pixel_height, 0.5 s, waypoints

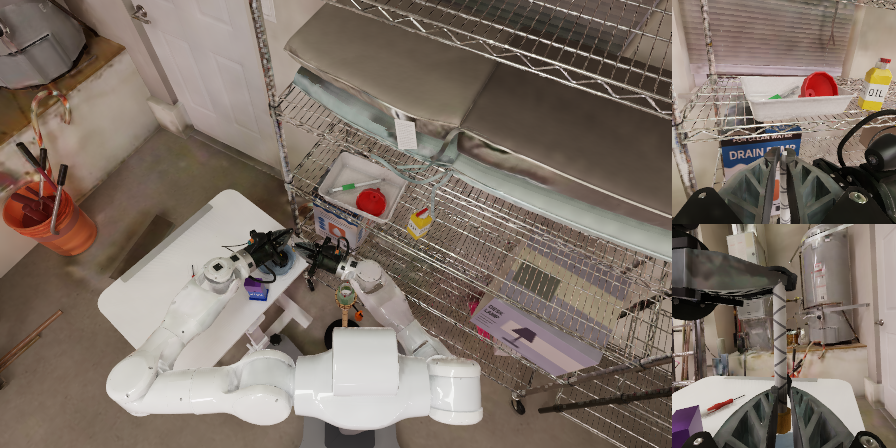R -143 1137 550, -92 -10 38, 37 10 92, 9. L -148 1056 557, 71 23 67, 70 -7 -71, 9. Camera 1297, -1 87 49, 100 1 0

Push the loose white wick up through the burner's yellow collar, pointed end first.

R295247159500500500491 L291233241500500500519
